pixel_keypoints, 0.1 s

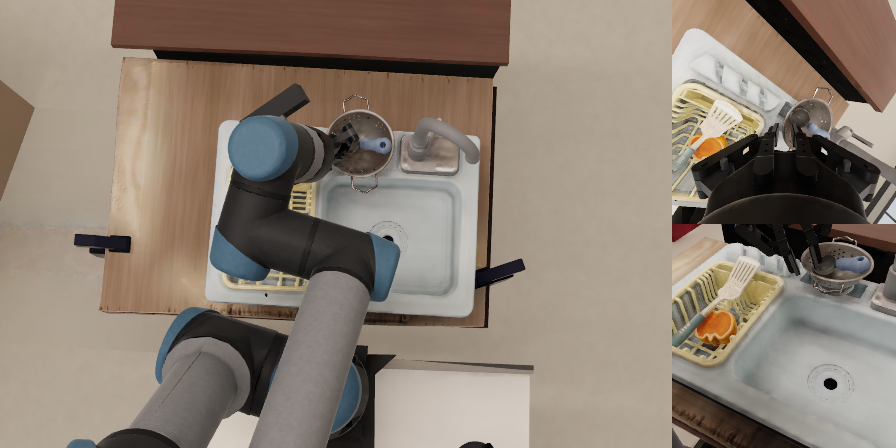R -7 -92 1439, 28 -1 96, 82 -52 -25, 21. Camera 1539, 1 -15 -99

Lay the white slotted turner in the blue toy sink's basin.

R467396495481416496507390495
